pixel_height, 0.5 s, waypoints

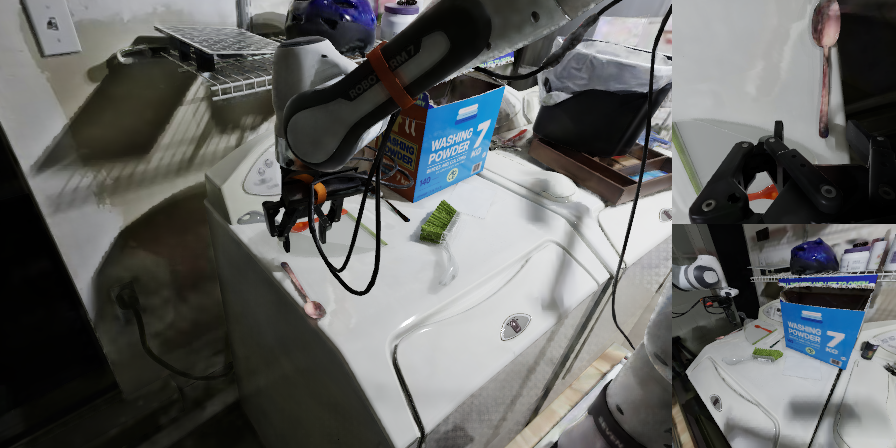R -43 462 594, 1 100 -1, -91 0 -41, 62. Camera 539, 2 57 82, 100 -3 0

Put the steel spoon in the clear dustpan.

R303252079502501501499
